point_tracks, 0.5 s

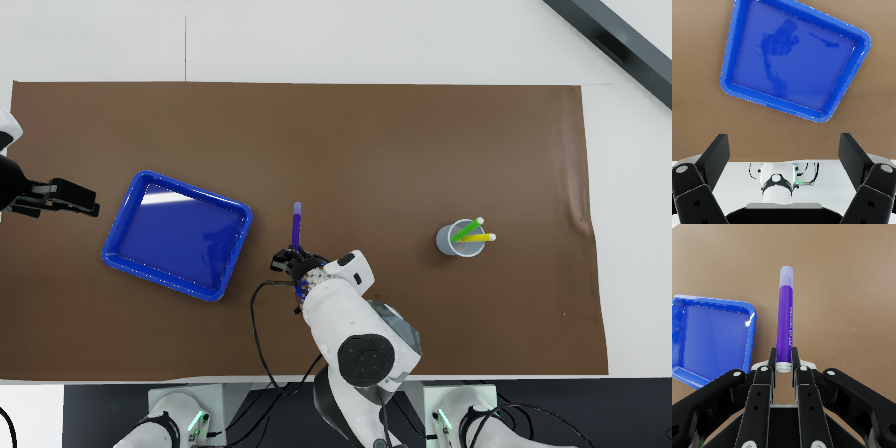R -86 58 677, -36 -31 88, 88 20 43, 17. L -418 -19 501, -2 24 97, 100 0 2, 87. Camera 870, 3 -10 -99
0: (311.6, 277.3, 0.571)
1: (286.9, 250.2, 0.669)
2: (303.2, 253.0, 0.685)
10: (-11.0, 183.9, 0.384)
11: (103.2, 211.8, 0.502)
12: (33.5, 212.1, 0.500)

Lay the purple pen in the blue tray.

0: (256.1, 275.6, 0.610)
1: (235.0, 253.9, 0.702)
2: (243.0, 248.9, 0.708)
